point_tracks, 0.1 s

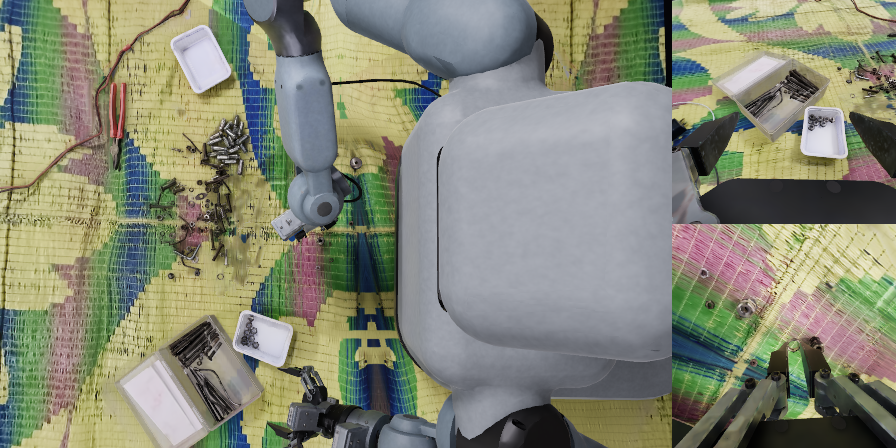R -36 -24 1303, 0 6 100, -58 -81 5, 13. L -119 324 1119, -79 -11 60, 18 -98 6, 101. Camera 1358, 0 -6 -100
0: (318.1, 208.1, 1.183)
1: (324.1, 219.0, 1.302)
2: (315.5, 206.8, 1.304)
10: (322.4, 414.5, 1.047)
11: (278.8, 363.5, 1.122)
12: (266.9, 427.7, 1.115)

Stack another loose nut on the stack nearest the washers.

0: (317.7, 200.9, 1.186)
1: (322.6, 210.6, 1.305)
2: (316.2, 201.8, 1.306)
10: (322.4, 414.5, 1.047)
11: (278.8, 363.5, 1.123)
12: (266.9, 427.7, 1.115)
